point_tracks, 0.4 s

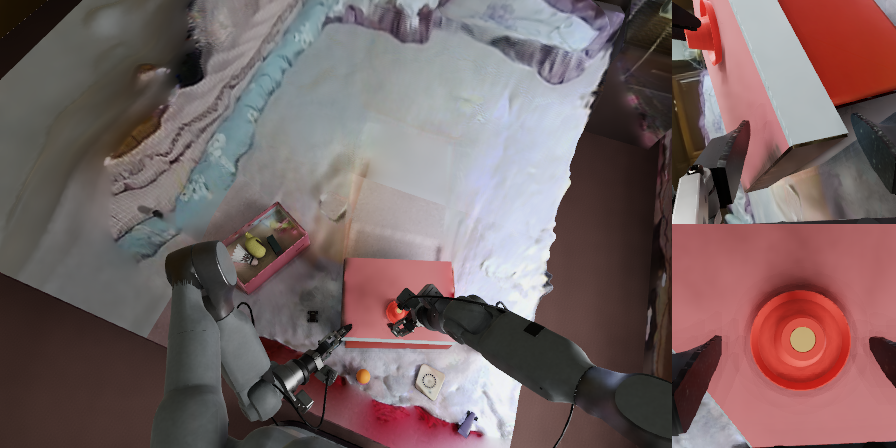R 172 244 1134, -31 16 94, 67 -67 33, 93. L 26 301 1153, 66 -37 65, -31 66 69, 65. Camera 1289, 0 -44 -90
0: (420.6, 314.7, 1.022)
1: (385.9, 328.2, 1.115)
2: (411.2, 298.0, 1.153)
10: (315.7, 357.2, 1.074)
11: (340.7, 339.2, 1.182)
12: (350.6, 324.7, 1.123)

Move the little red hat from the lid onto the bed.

0: (419.6, 315.1, 1.032)
1: (385.8, 327.9, 1.127)
2: (410.1, 299.1, 1.163)
10: (315.8, 357.1, 1.074)
11: (340.8, 339.1, 1.181)
12: (350.6, 324.7, 1.124)
